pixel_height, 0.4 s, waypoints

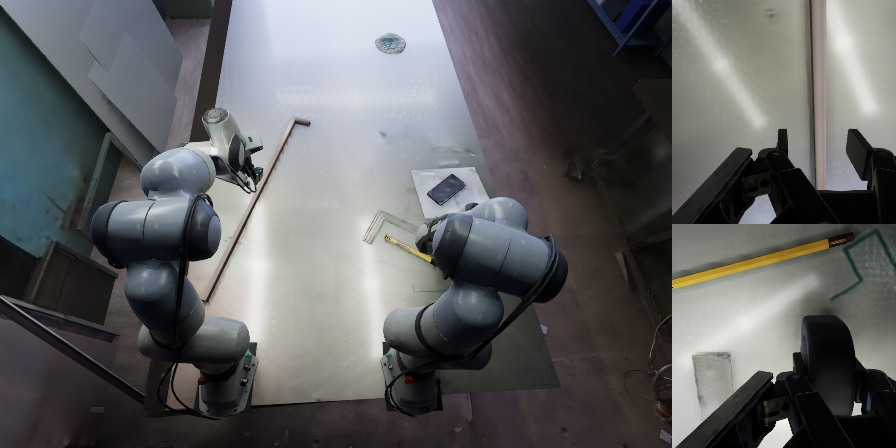R 408 1173 522, 1 100 0, -49 0 -87, 33. L -288 1033 776, 7 99 12, -93 2 37, 50. Camera 1216, 2 87 50, 100 -2 0

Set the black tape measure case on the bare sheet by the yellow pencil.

R443264040500500501467 L248179188498497503500
